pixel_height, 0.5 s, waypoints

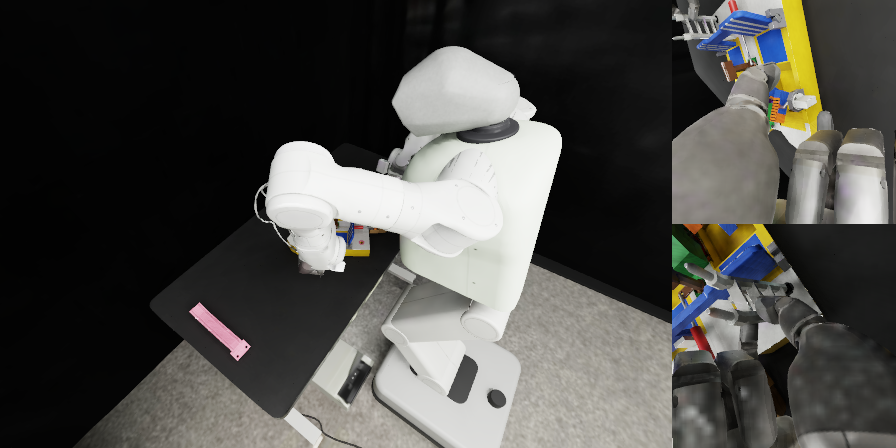R 117 831 879, -86 48 14, 2 -24 97, 6, tips -39 -88 191, -40 -102 193, -24 -79 96, -4 -83 91, 16 -88 80. L -37 803 593, 48 75 45, -80 58 -11, 55, tips -50 63 200, -50 130 200, -25 76 100, -5 79 94, 14 83 85. Camera 935, 0 74 67, 100 0 0

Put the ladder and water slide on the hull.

R365202103500500500494t500500500i500500500r500500500l500500500 L276293124443487508502t500500500r500500500
